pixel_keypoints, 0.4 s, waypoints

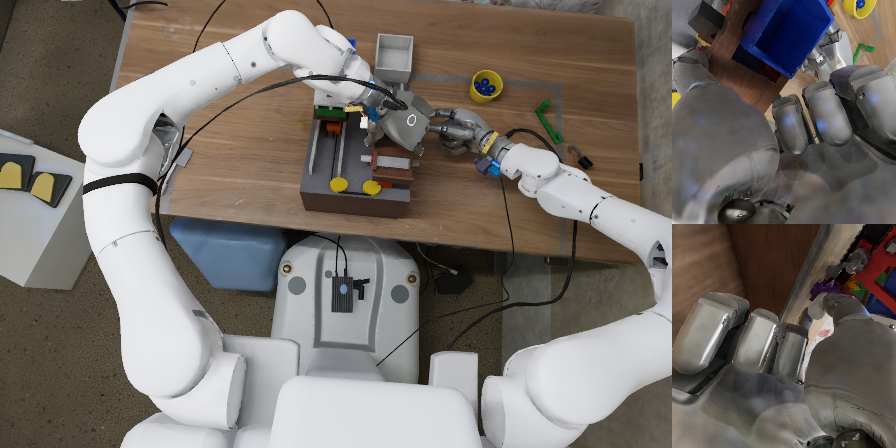R 201 -237 976, -97 7 24, -17 51 -84, 13, tips -57 -149 233, -55 -171 234, -29 -143 139, -8 -144 134, 11 -149 126. L 119 -176 861, -1 -15 99, 99 12 3, 79, tips -76 123 221, -78 220 221, -33 153 124, -12 156 120, 8 161 112. Camera 1037, 0 -20 -98

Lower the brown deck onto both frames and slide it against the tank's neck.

R636342500584350495584353507i500500500l500500500 L565370506568378505542372506t500500500i500500500r500500500
